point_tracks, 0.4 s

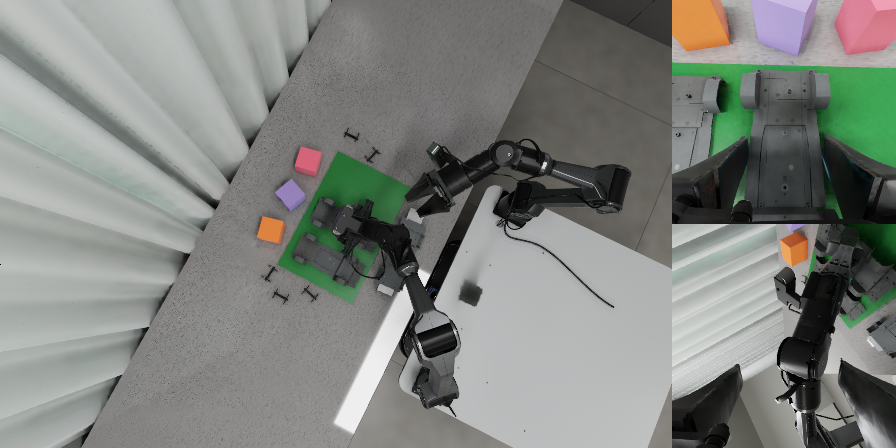R 187 -45 1111, -83 51 22, 44 35 83, 88. L 17 -4 1312, -55 -17 82, 45 -88 12, 67. Camera 1327, 1 -15 -99
0: (461.4, 177.8, 1.084)
1: (408.6, 195.6, 1.066)
2: (422.5, 213.4, 1.155)
10: (368.5, 230.3, 1.214)
11: (349.2, 208.7, 1.317)
12: (335.0, 236.5, 1.307)

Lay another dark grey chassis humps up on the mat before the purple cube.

0: (461.4, 177.8, 1.084)
1: (408.7, 195.6, 1.066)
2: (422.5, 213.4, 1.155)
10: (368.4, 230.2, 1.222)
11: (348.7, 210.6, 1.326)
12: (336.0, 235.4, 1.315)
